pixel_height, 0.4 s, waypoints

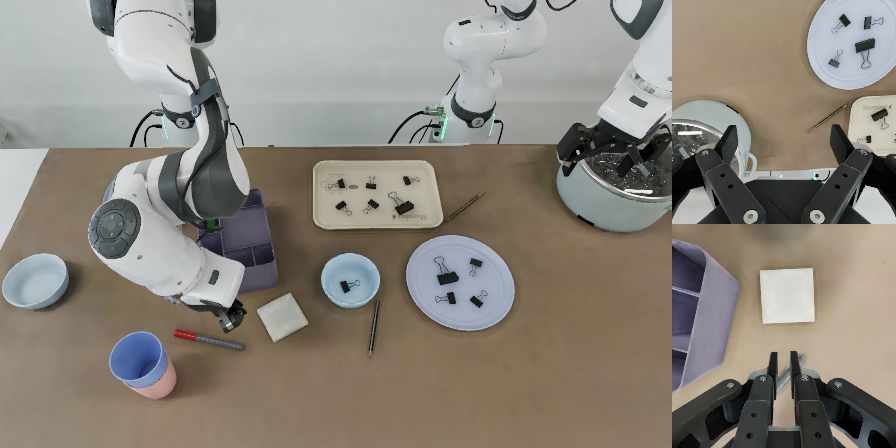R -162 774 362, 25 96 15, 48 1 -88, 14. L 441 579 525, 3 100 7, -100 3 5, 88. Camera 886, 2 81 58, 100 -2 0

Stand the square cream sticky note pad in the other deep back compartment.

R266322051514496474568
